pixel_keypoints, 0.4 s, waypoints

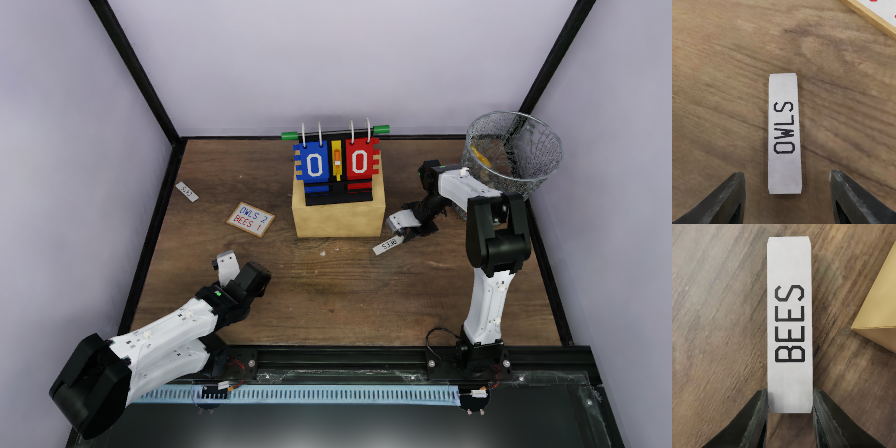R 191 33 1047, -40 59 70, -46 -79 40, 24. L -270 150 978, -28 -17 94, 92 -34 21, 43. Camera 959, -1 -52 -86

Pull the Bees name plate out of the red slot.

R589488509569537503563522502 L400610500411578501385592499
